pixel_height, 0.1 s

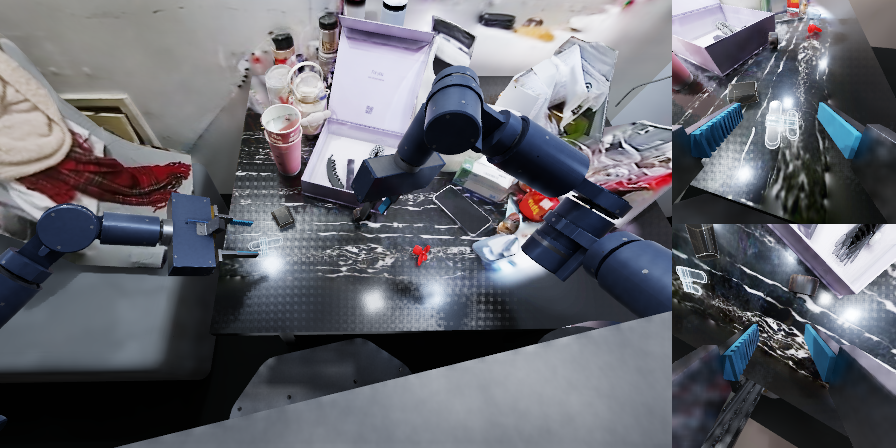R 90 589 356, -26 97 -6, 87 26 41, 43. L -181 635 310, 79 57 21, 25 0 -97, 74. Base. Head -12 62. Camera 705, 1 88 48, 100 -2 0

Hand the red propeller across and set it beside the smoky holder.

R392222087509473489499 L249239069500500500501 B500500500 E500499
